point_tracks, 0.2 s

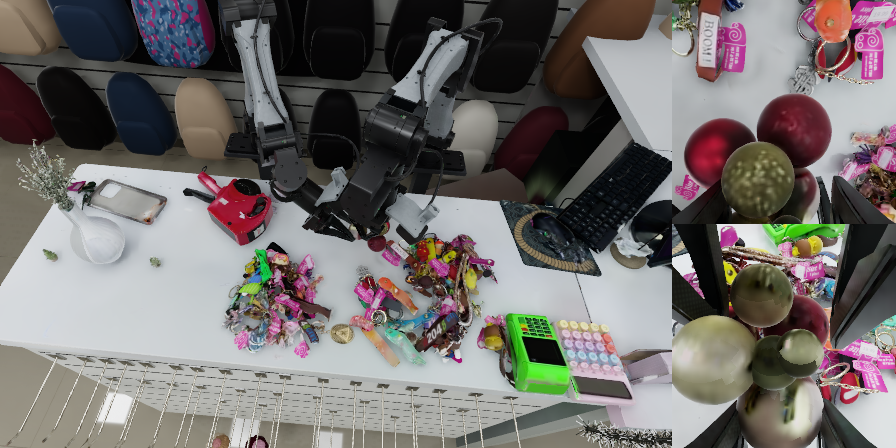R 35 10 768, 79 58 17, -43 74 -52, 37. L 71 4 732, -5 57 82, -55 67 -50, 49. Camera 748, 4 -57 -82
0: (305.8, 193.9, 0.747)
1: (358.5, 218.7, 0.783)
2: (347.3, 239.3, 0.753)
10: (381.4, 185.8, 0.634)
11: (363.3, 238.2, 0.715)
12: (381.1, 214.3, 0.749)

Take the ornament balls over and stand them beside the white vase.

0: (303.0, 193.8, 0.751)
1: (354.7, 220.0, 0.784)
2: (345.0, 237.6, 0.759)
10: (388.1, 177.3, 0.620)
11: (373.4, 234.1, 0.698)
12: (390.8, 209.8, 0.733)
